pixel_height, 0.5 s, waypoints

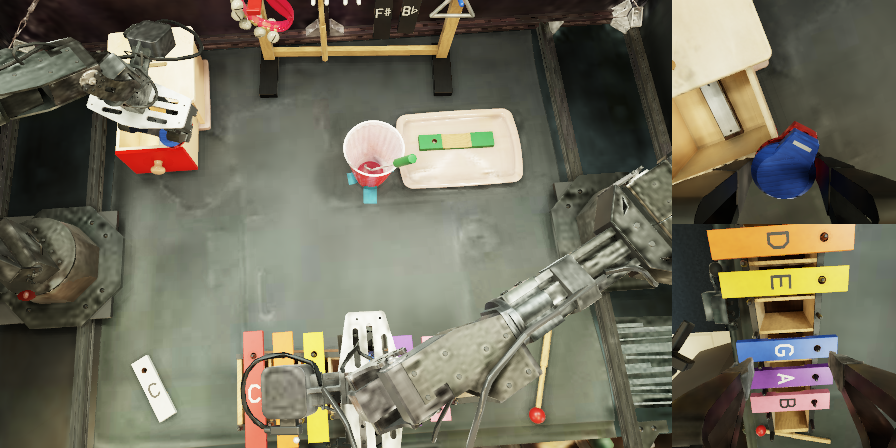R 16 629 -15, -18 98 -2, -7 0 100, 59. L -265 712 358, 15 98 13, 96 -11 -27, 43. Camera 854, -1 96 28, 100 1 0

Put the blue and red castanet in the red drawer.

R357385225500500500501 L149121123488459508457
